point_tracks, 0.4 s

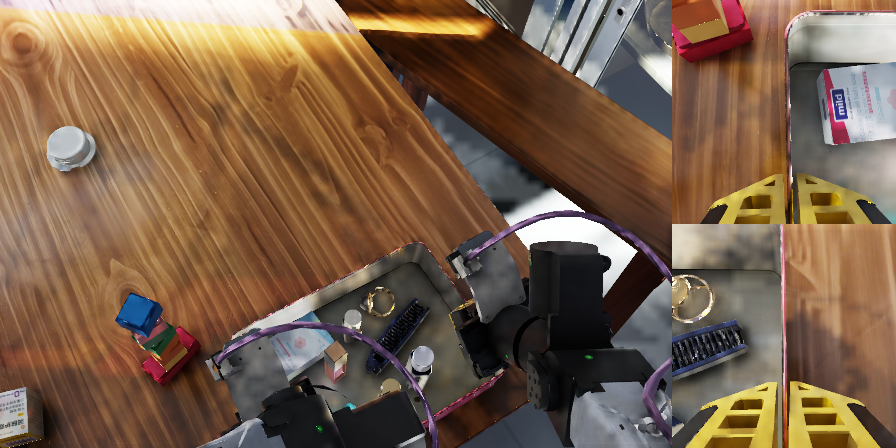R 148 97 766, -32 -12 94, 86 -45 23, 2. L -74 193 717, -28 -5 96, 86 -45 23, 2. Camera 802, 0 -44 -90
0: (531.8, 341.6, 0.653)
1: (460.6, 315.8, 0.763)
2: (476.9, 306.3, 0.768)
10: (290.8, 451.0, 0.603)
11: (274.7, 403.3, 0.720)
12: (256.0, 414.2, 0.715)

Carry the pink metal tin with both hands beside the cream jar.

0: (536.8, 330.6, 0.656)
1: (465.4, 305.5, 0.767)
2: (479.9, 296.8, 0.771)
10: (295.5, 441.4, 0.606)
11: (277.5, 396.2, 0.723)
12: (260.6, 406.0, 0.719)
